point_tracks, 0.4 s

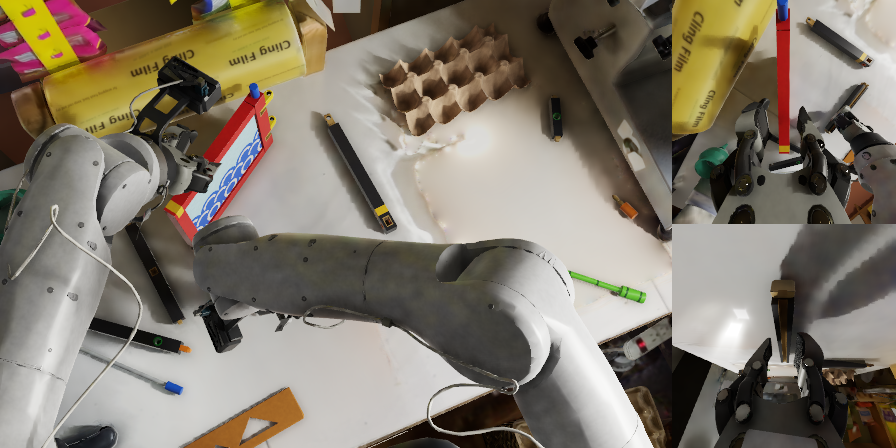R -49 91 1058, 25 18 95, -43 -86 28, 32. L -176 -82 946, 26 -16 95, 85 51 -15, 35. Camera 1063, 0 -30 -95
0: (274.0, 277.8, 0.944)
1: (309.5, 303.2, 1.051)
2: (294.5, 271.6, 1.066)
10: (152.6, 168.5, 0.832)
11: (216.7, 171.2, 0.942)
12: (181.7, 149.8, 0.950)

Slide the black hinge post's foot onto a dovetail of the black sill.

0: (267.1, 275.7, 0.919)
1: (304.8, 303.9, 1.026)
2: (286.9, 266.0, 1.042)
10: (152.5, 168.4, 0.832)
11: (217.1, 171.4, 0.942)
12: (181.4, 149.6, 0.951)
